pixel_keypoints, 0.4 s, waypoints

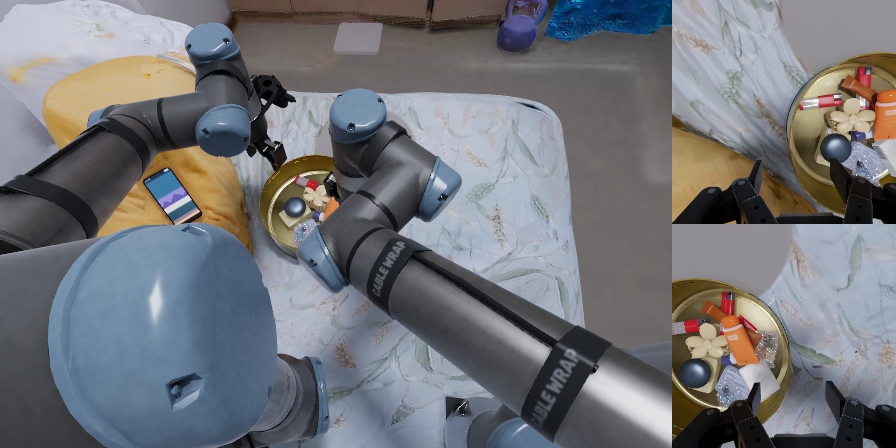R 47 -21 712, 6 39 92, 83 50 -27, 71. L -167 -150 782, 7 39 92, 83 50 -27, 73. Camera 809, -6 -42 -91

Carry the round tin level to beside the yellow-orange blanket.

R521439481501463487544500481 L412349482446415482411385488
